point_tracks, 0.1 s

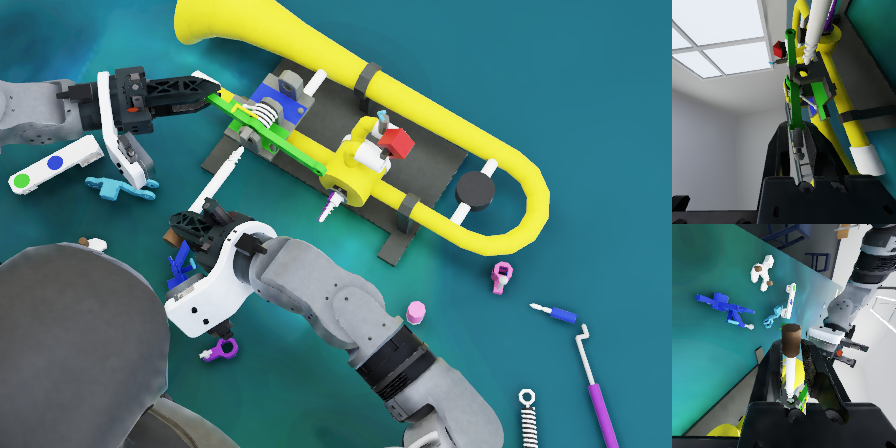R -152 5 868, -72 -26 65, -42 -58 -70, 18. L -131 -132 902, 98 -14 17, -12 29 95, 14. Camera 949, 0 -36 -93
0: (264.1, 263.4, 0.791)
1: (194.5, 239.3, 0.881)
2: (174.1, 217.5, 0.855)
10: (91.9, 110.5, 0.882)
11: (210.3, 103.6, 0.919)
12: (209.7, 89.3, 0.886)

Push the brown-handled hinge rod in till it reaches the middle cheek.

0: (264.3, 263.4, 0.791)
1: (189.9, 234.3, 0.875)
2: (179.1, 222.7, 0.861)
10: (92.4, 111.8, 0.886)
11: (210.0, 103.7, 0.918)
12: (210.2, 95.3, 0.899)
